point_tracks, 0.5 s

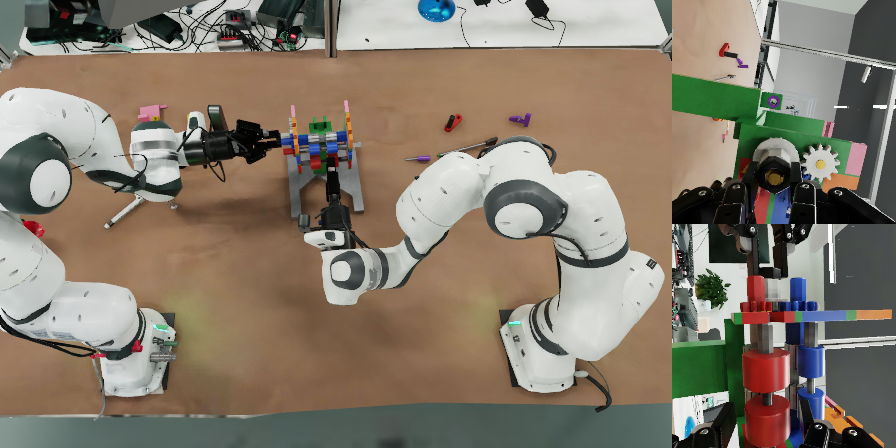R -13 -152 1085, -10 -99 12, 2 -13 -99, 56. L -154 -217 1090, 99 -14 4, -4 -55 -83, 26. Camera 1172, 0 -39 -92
0: (335.5, 210.5, 1.071)
1: (330.7, 168.0, 1.123)
2: (330.9, 160.0, 1.047)
10: (228.6, 145.5, 1.085)
11: (274.1, 132.7, 1.071)
12: (277.0, 145.6, 1.109)

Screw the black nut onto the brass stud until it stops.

0: (335.5, 210.5, 1.071)
1: (330.7, 167.9, 1.123)
2: (330.9, 160.0, 1.048)
10: (229.1, 144.7, 1.086)
11: (275.6, 137.1, 1.081)
12: (276.7, 141.9, 1.099)
